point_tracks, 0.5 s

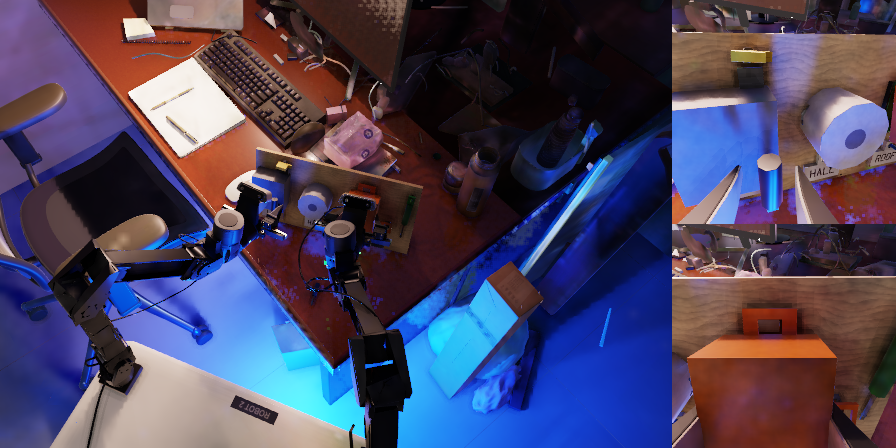R 55 -22 1300, 25 -59 77, 96 24 -14, 72. L -145 -42 1316, 51 -53 68, 86 40 -33, 38. Camera 1244, 0 -51 -86
0: (347.7, 247.0, 1.208)
1: (340.7, 209.9, 1.306)
2: (379.8, 219.3, 1.294)
10: (240.9, 234.0, 1.234)
11: (283.4, 210.6, 1.306)
12: (262.9, 201.0, 1.325)

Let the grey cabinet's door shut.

0: (348.1, 246.7, 1.212)
1: (349.9, 211.8, 1.307)
2: (371.5, 217.0, 1.300)
10: (240.8, 234.0, 1.234)
11: (283.4, 210.6, 1.306)
12: (262.8, 201.0, 1.325)
